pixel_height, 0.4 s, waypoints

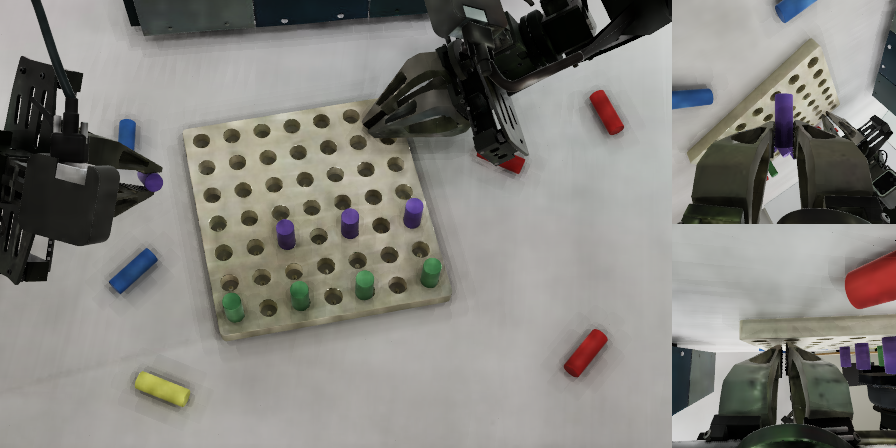R 37 674 403, -82 55 -16, 18 -3 -98, 2. L -147 628 327, 64 71 30, 22 -54 81, 12. Camera 702, 0 91 42, 100 0 0

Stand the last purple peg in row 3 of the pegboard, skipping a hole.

R381138014500498496499 L157200075480488486488
